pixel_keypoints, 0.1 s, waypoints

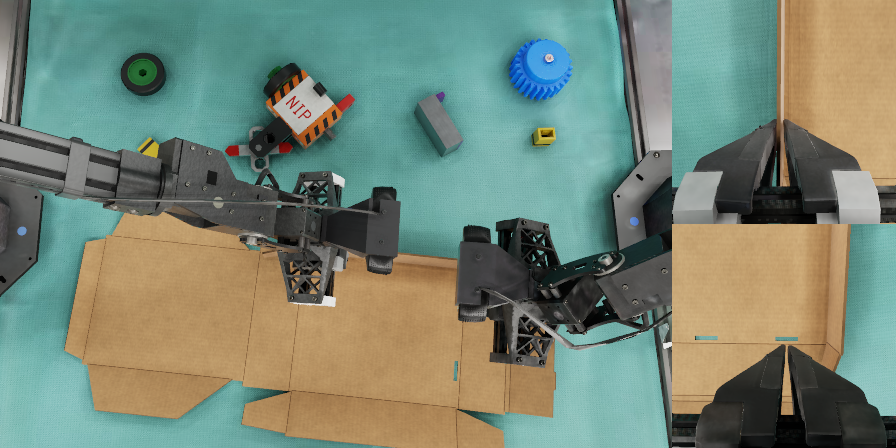R 163 85 700, -40 16 90, 10 -97 21, 0. L 9 34 755, 41 21 89, -8 98 -19, 2. Camera 786, 2 -22 -98

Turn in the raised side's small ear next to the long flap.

R731566492656594495656568496 L462510502505549502507528501
